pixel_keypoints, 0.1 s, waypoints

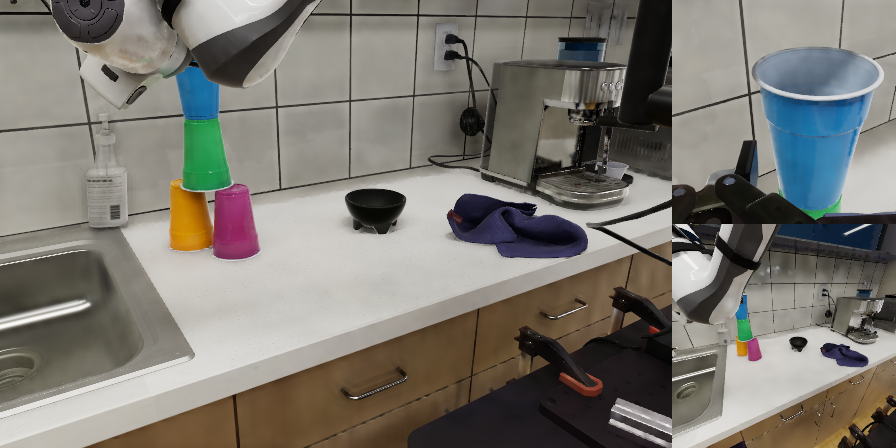R -222 -244 801, -1 -15 99, 100 -1 1, 87. Camera 385, 0 -94 -35

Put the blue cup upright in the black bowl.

R330244521319264518389263518
